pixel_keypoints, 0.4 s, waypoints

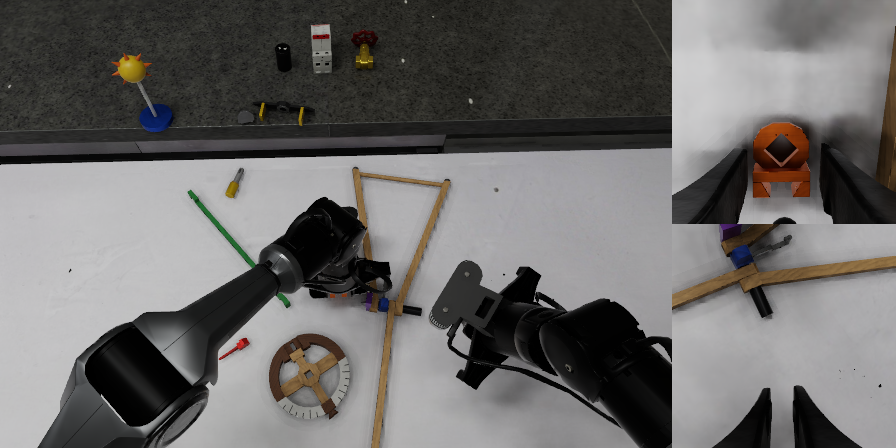R 177 124 598, -16 9 98, 55 -82 16, 8. L 4 104 737, 2 42 91, 100 -9 2, 38. Camera 710, 0 -48 -88

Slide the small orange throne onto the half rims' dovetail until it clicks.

R685660500629652500638629499 L503557494521592496483597495
